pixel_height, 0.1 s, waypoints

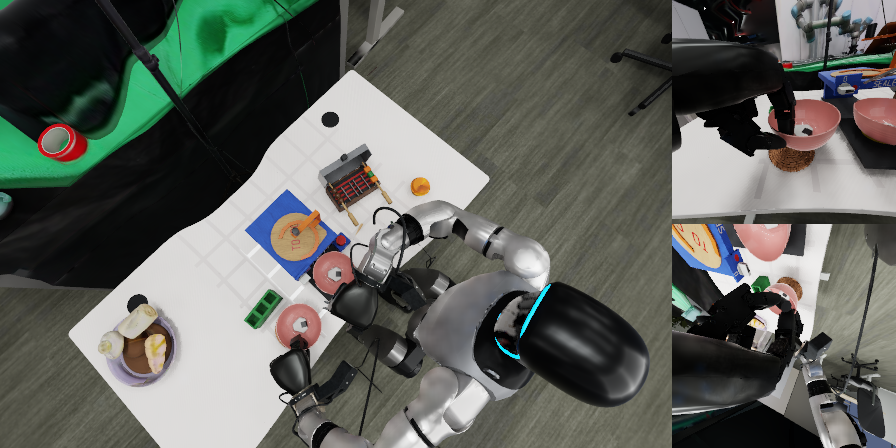R 37 741 -20, -16 99 -7, -21 -10 -97, 12, tips -8 78 126, 2 100 124, -44 51 62. L -81 861 -113, 9 96 26, 28 23 -93, 2, tips -13 -84 122, -10 -94 121, -52 -48 59. Camera 950, 0 97 24, 100 0 0

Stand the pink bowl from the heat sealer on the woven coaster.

R348284208457549475488t500500500i500500500 L301352057500486501498i500500500
